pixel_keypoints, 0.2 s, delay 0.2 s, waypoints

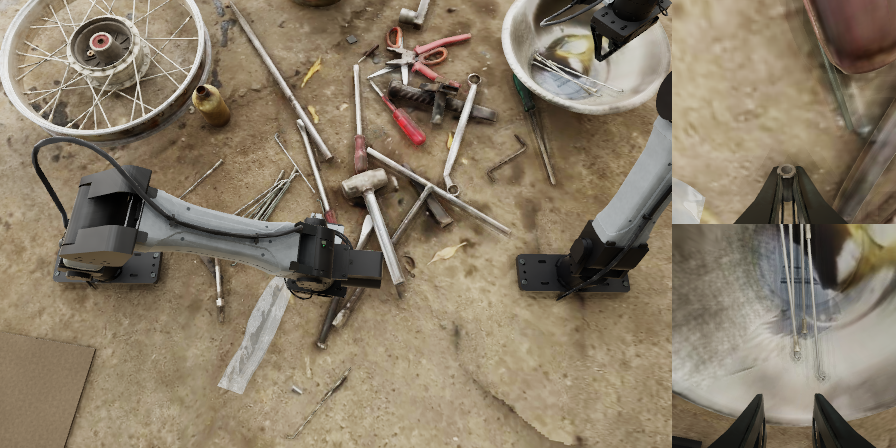R 494 -318 732, 17 35 92, 82 -57 7, 29. L -28 111 768, 1 29 96, 99 14 -6, 9. Camera 767, -1 -29 -96

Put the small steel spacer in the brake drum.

R794155497749254497772230498 L480567477489585481477583480
